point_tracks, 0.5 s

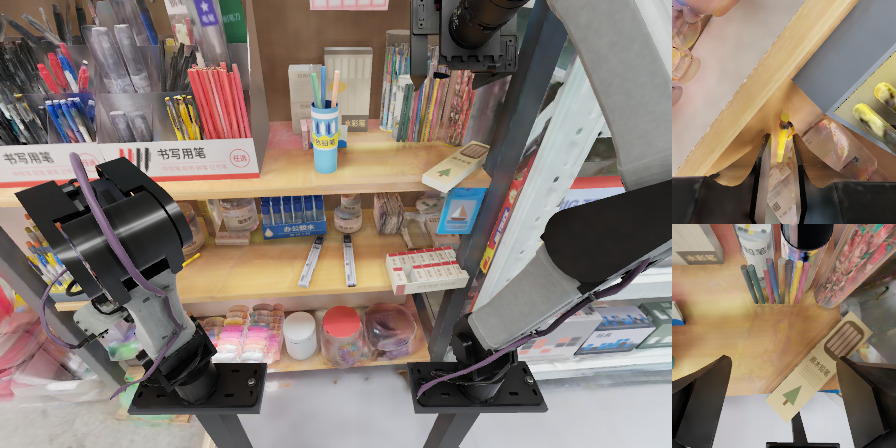R 171 -223 498, 0 -10 100, 100 -2 0, 87. L -395 130 714, -38 26 89, -67 -74 -7, 17. Camera 561, -1 -78 -63
0: (481.1, 44.6, 0.378)
1: (411.7, 80.6, 0.498)
2: (480.9, 79.4, 0.498)
10: (151.2, 276.0, 0.608)
11: (152.2, 276.3, 0.713)
12: (164.2, 288.5, 0.716)

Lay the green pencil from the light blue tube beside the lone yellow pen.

0: (481.1, 44.5, 0.378)
1: (411.7, 80.5, 0.498)
2: (480.9, 79.4, 0.498)
10: (152.3, 269.6, 0.564)
11: (152.0, 267.9, 0.669)
12: (165.0, 285.0, 0.671)
